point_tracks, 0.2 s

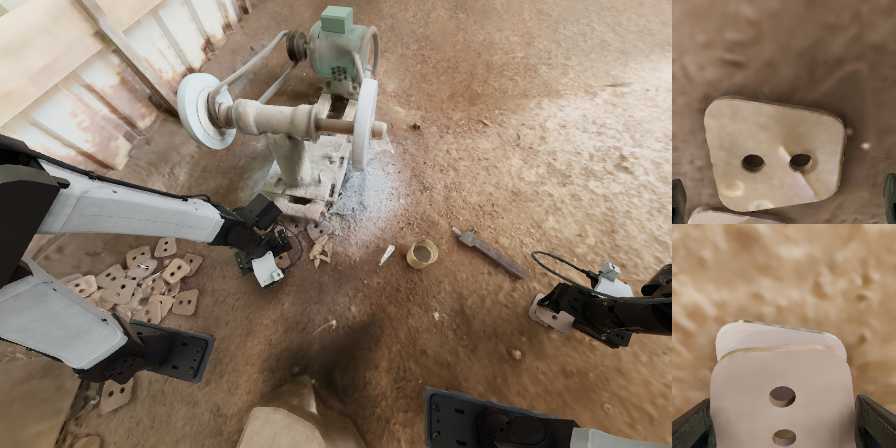R 520 207 475, 11 38 92, 76 56 -32, 69. L -188 97 603, 10 40 91, -87 49 -12, 98. Camera 601, -9 -41 -91
0: (619.6, 314.4, 0.365)
1: (538.8, 299.8, 0.489)
2: (581.5, 326.7, 0.461)
10: (253.3, 244.2, 0.494)
11: (254.3, 267.1, 0.596)
12: (290.2, 246.9, 0.610)

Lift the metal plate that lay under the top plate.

0: (614.2, 314.4, 0.374)
1: (540.3, 302.7, 0.495)
2: (573.0, 323.5, 0.473)
10: (256.2, 244.8, 0.502)
11: (257.6, 268.0, 0.604)
12: (292.7, 248.0, 0.617)
